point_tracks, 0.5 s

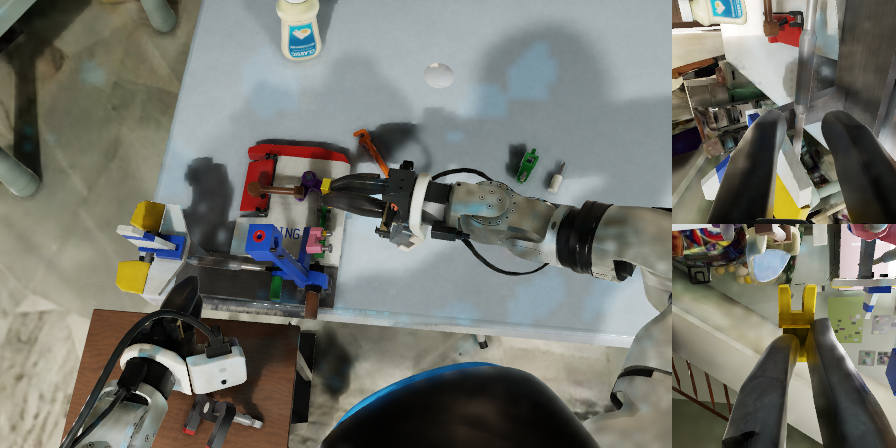R -2 -41 592, -94 -17 28, -28 87 -41, 13. L -160 75 578, 16 -64 75, -7 76 65, 19. Camera 661, 0 -35 -94
0: (440.2, 204.1, 0.558)
1: (338.6, 175.4, 0.599)
2: (330.5, 199.9, 0.585)
10: (144.2, 385.6, 0.487)
11: (193.5, 303.1, 0.590)
12: (189.5, 279.4, 0.565)

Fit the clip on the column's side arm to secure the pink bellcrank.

0: (428.1, 217.1, 0.560)
1: (321.9, 210.7, 0.594)
2: (320.2, 226.9, 0.586)
10: (144.3, 385.6, 0.487)
11: (193.7, 303.2, 0.591)
12: (189.6, 279.2, 0.565)
